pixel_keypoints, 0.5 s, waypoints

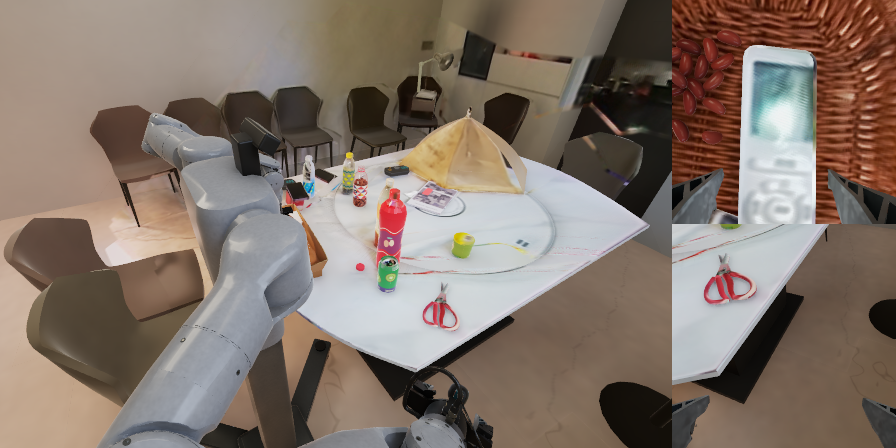R 221 337 617, 47 13 87, 80 37 -48, 82. L -226 34 1215, -7 75 66, 91 -23 36, 57. Camera 795, 0 -82 -57

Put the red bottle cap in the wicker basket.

L437459476450495479427503476
